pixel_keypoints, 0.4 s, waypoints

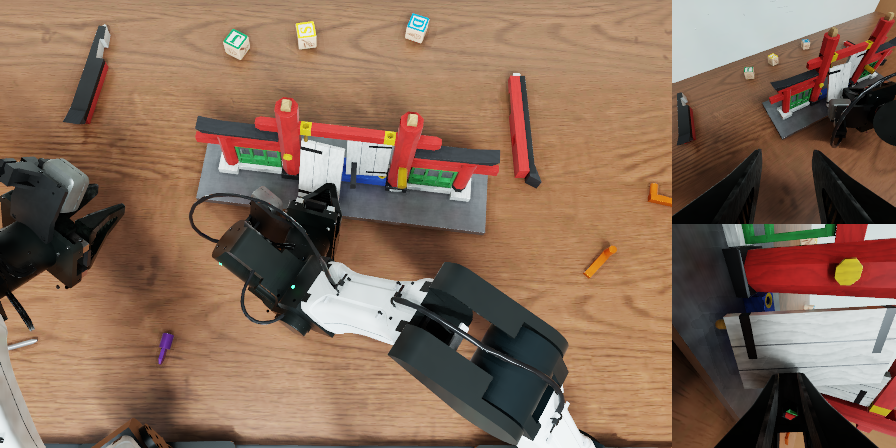R -11 -41 879, 28 -70 65, 8 -66 -75, 16. L -264 -23 710, 51 -49 71, 80 56 -19, 41. Camera 885, 1 -33 -94

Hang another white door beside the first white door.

R468549517495451495495438506 L175553500
